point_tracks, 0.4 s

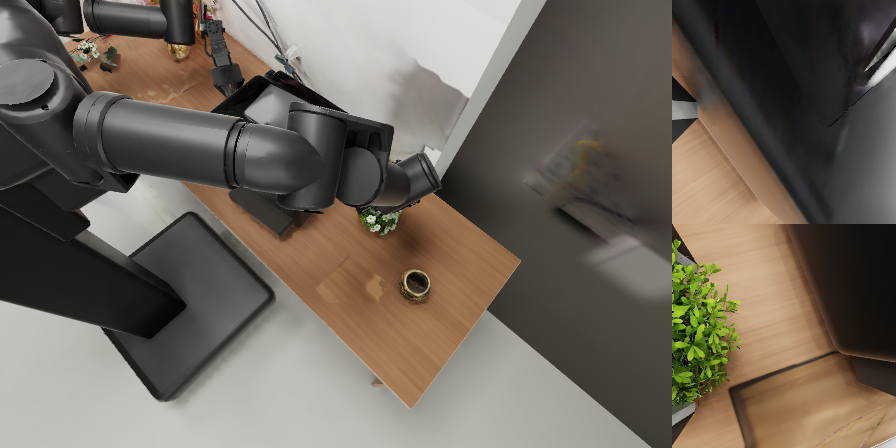R 105 -56 935, -19 15 97, 88 -42 23, 89. L -294 -340 1014, 14 85 51, -95 27 -18, 0. Camera 863, 4 -42 -90
0: (389.4, 193.1, 0.819)
1: (357.3, 211.6, 0.922)
2: (391.2, 195.4, 0.948)
10: (224.4, 65.6, 0.953)
11: (233.5, 110.2, 1.012)
12: (240.3, 108.8, 1.016)

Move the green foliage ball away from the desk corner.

0: (388.1, 194.1, 0.822)
1: (357.5, 211.9, 0.926)
2: (388.7, 197.1, 0.950)
10: (225.3, 66.5, 0.950)
11: (234.7, 111.2, 1.009)
12: (241.4, 109.8, 1.012)
